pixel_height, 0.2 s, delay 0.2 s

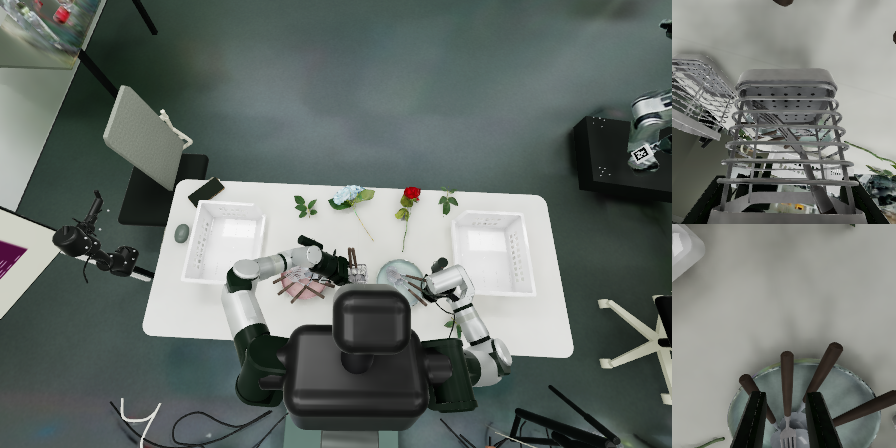R 379 1332 206, 3 100 -1, -57 1 -82, 26. L 57 1296 262, 72 68 -15, -5 26 96, 78. Camera 1434, 0 94 35, 100 0 0

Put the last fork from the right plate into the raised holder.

R430291092500501499501 L351275138500500500458
